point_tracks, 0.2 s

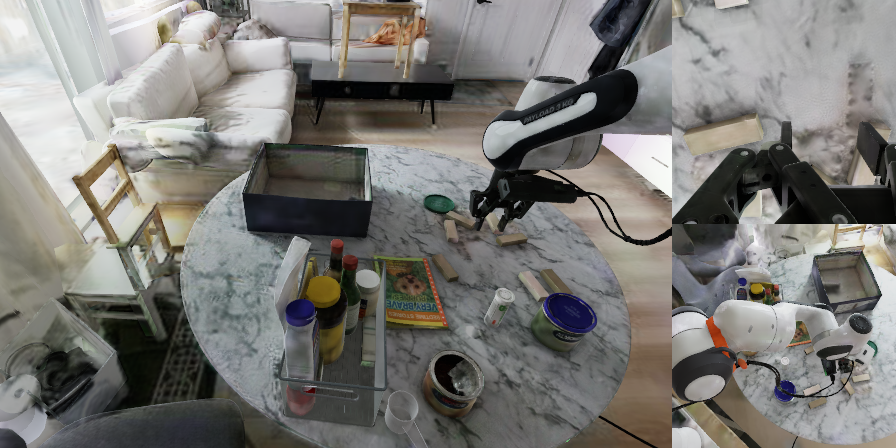R 368 5 852, -5 76 65, -100 -4 -2, 53. Camera 597, 5 -78 -63
0: (507.8, 184.5, 0.775)
1: (504.9, 226.9, 0.853)
2: (474.8, 225.7, 0.852)

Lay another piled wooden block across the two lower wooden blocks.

0: (490.7, 175.8, 0.794)
1: (490.1, 219.2, 0.869)
2: (460.3, 217.0, 0.871)
